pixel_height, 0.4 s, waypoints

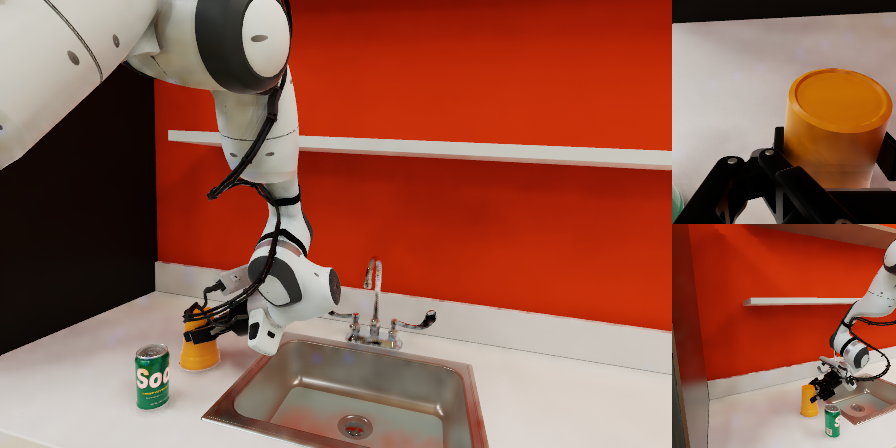R -282 362 740, -86 41 31, 34 1 94, 65. Camera 437, 1 15 99, 100 -5 0

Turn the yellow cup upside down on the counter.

R200330073502500503461
